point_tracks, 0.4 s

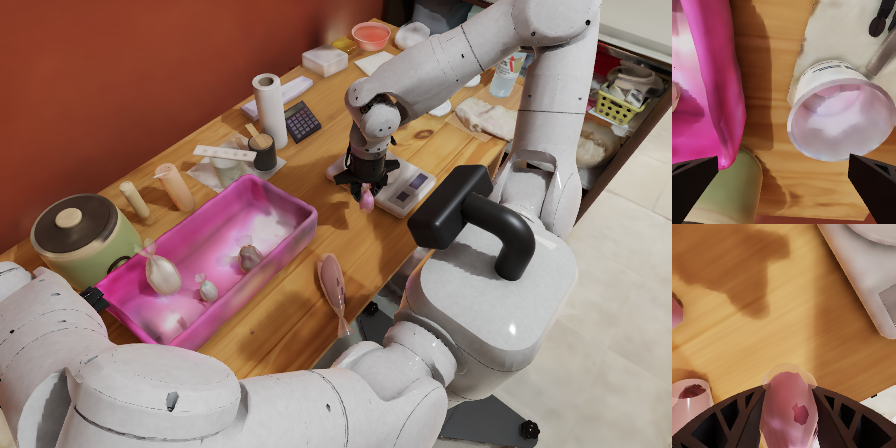R 70 -58 936, 1 59 81, 94 -27 19, 23. L -453 186 684, -34 34 88, -58 66 -48, 89. Camera 868, 0 -59 -81
0: (369.2, 162.6, 0.839)
1: (357.5, 201.7, 0.932)
2: (374.7, 196.8, 0.940)
10: (49.9, 325.0, 0.578)
11: (40.1, 359.2, 0.658)
12: (97.8, 308.7, 0.710)

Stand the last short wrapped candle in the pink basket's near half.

0: (369.3, 157.3, 0.828)
1: (359.3, 196.8, 0.921)
2: (372.3, 193.2, 0.928)
10: (49.9, 324.9, 0.578)
11: (40.0, 359.2, 0.657)
12: (97.9, 308.7, 0.710)
